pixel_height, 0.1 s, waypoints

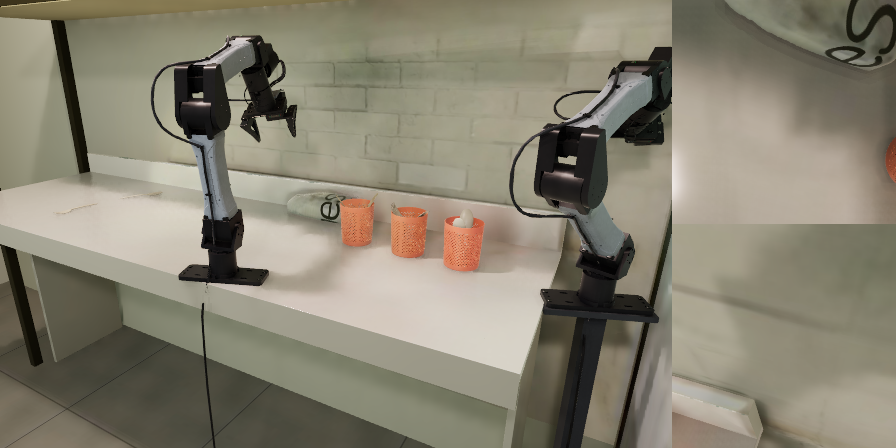R 606 172 1048, 15 53 83, 98 1 -19, 98. L -164 193 1288, 21 89 41, 97 -15 -17, 98. Camera 478, 0 33 94, 100 1 0

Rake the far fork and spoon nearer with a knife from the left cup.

L308145261485489487500
